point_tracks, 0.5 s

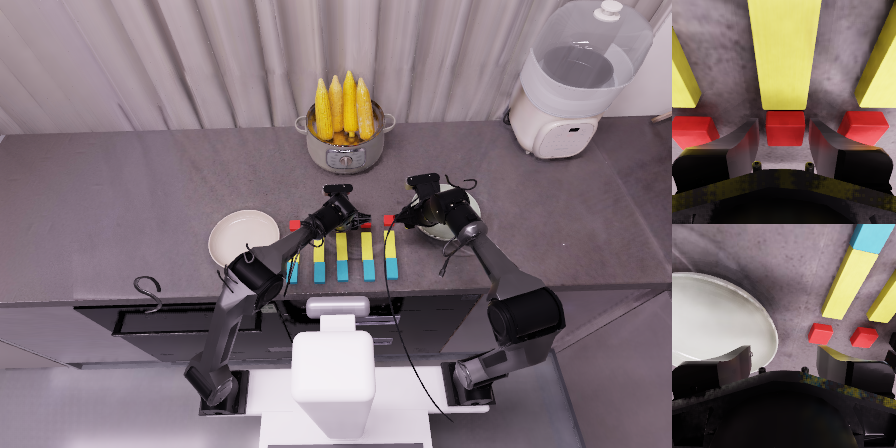R 217 -17 972, -5 11 99, -99 16 -6, 60. L 14 0 1078, 1 15 99, -100 4 0, 42. Camera 913, -3 -55 -83
0: (433.7, 211.0, 0.853)
1: (434.4, 215.2, 0.975)
2: (404.6, 220.0, 0.970)
10: (341.0, 216.9, 0.960)
11: (329.9, 224.5, 1.078)
12: (351.5, 223.6, 1.078)

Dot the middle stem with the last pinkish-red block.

0: (433.6, 211.0, 0.853)
1: (434.3, 215.3, 0.975)
2: (404.5, 220.0, 0.970)
10: (334.0, 208.9, 0.931)
11: (323.5, 216.8, 1.050)
12: (346.0, 216.0, 1.049)
